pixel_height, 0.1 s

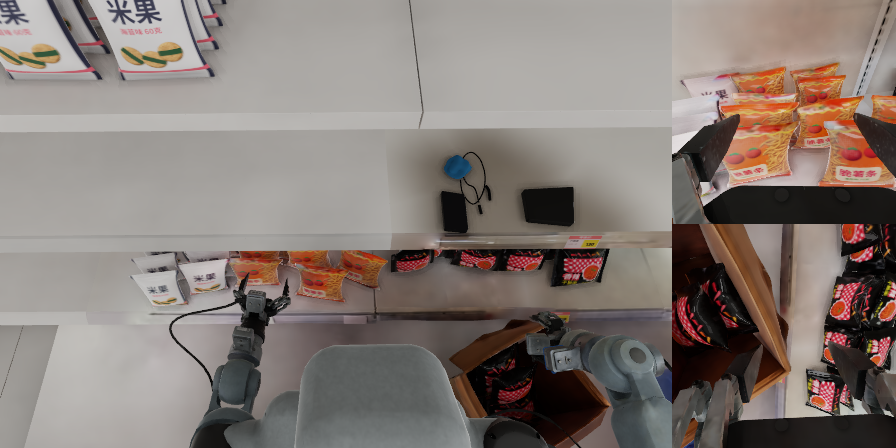R 473 1056 236, -6 91 40, -11 -41 91, 65. L -187 1092 393, 12 30 95, 99 3 -14, 101. Camera 1323, -1 89 45, 100 1 0

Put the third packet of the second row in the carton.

R525308255506509501504
